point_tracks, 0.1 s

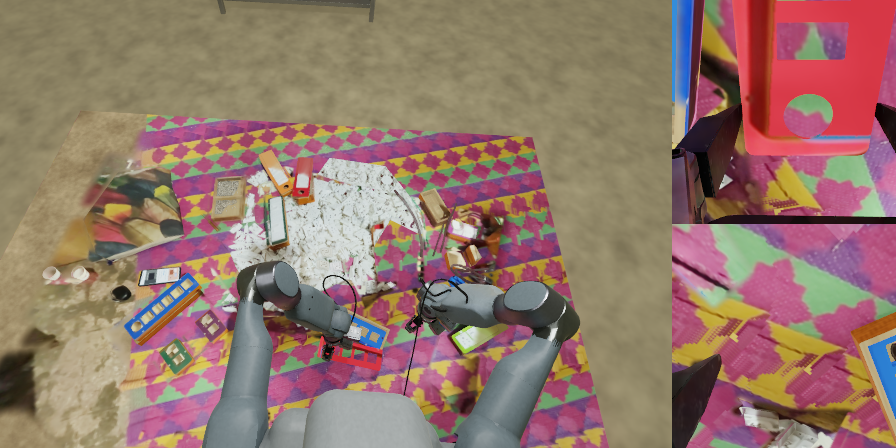R 302 359 1355, -2 44 90, -74 59 -31, 101. L -30 464 1368, -11 55 83, -18 81 -56, 79. Camera 1513, 1 -47 -88
0: (425.0, 313.3, 1.247)
1: (428.1, 309.6, 1.374)
2: (406.1, 331.7, 1.336)
10: (330.9, 338.5, 1.268)
11: (325.3, 361.1, 1.340)
12: (330.4, 334.8, 1.395)

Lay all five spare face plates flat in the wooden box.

0: (436.4, 313.4, 1.240)
1: (439.1, 310.8, 1.365)
2: (416.3, 331.9, 1.328)
10: (333.4, 329.6, 1.282)
11: (326.9, 350.5, 1.358)
12: (332.6, 328.5, 1.405)
